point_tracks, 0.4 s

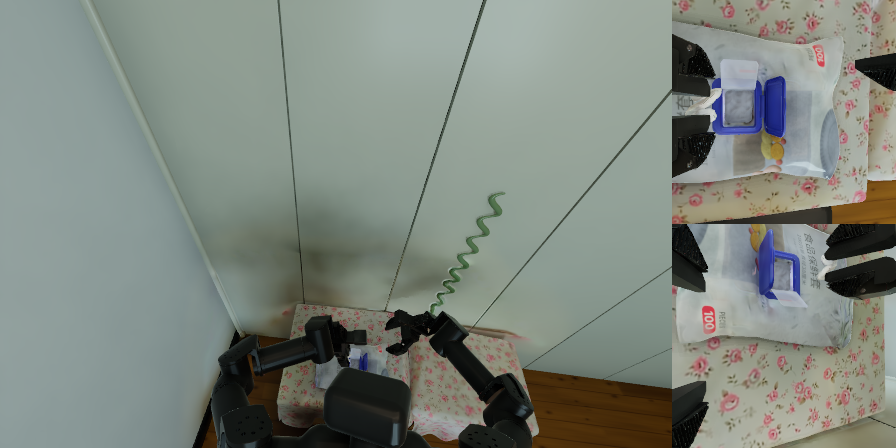R 209 495 1225, -64 50 58, 9 -71 70, 77. L 45 542 1164, 30 69 66, -9 71 -70, 17. Camera 1306, 3 -70 -71
0: (406.8, 331.7, 1.155)
1: (385.2, 351.2, 1.191)
2: (384.5, 328.6, 1.259)
10: (338.3, 345.1, 1.085)
11: (346.8, 361.9, 1.151)
12: (347.4, 352.4, 1.177)

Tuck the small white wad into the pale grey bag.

0: (406.8, 331.6, 1.155)
1: (385.2, 351.1, 1.191)
2: (384.5, 328.6, 1.259)
10: (342.2, 347.5, 1.095)
11: (350.6, 361.8, 1.167)
12: (350.8, 356.7, 1.181)
